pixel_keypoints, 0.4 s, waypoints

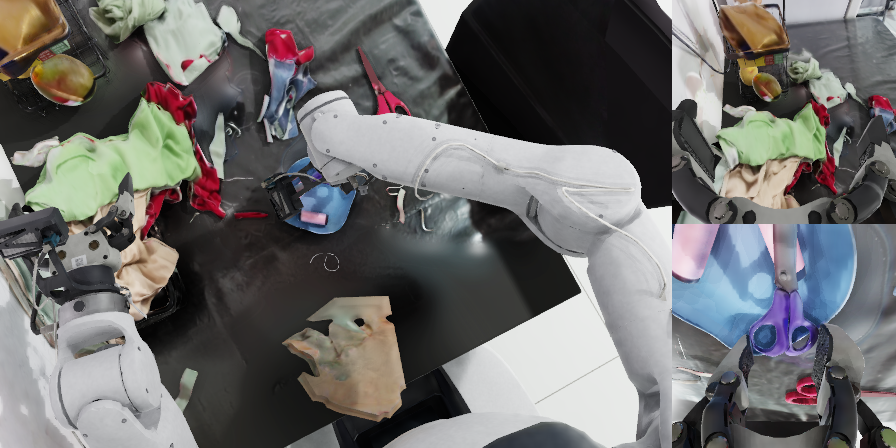R 1 -91 1088, -1 10 99, -46 -88 9, 52. L -319 -42 795, -29 -89 35, 95 -30 3, 121. Camera 1107, 0 -10 -99

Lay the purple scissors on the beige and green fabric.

R501401453505436460497411457
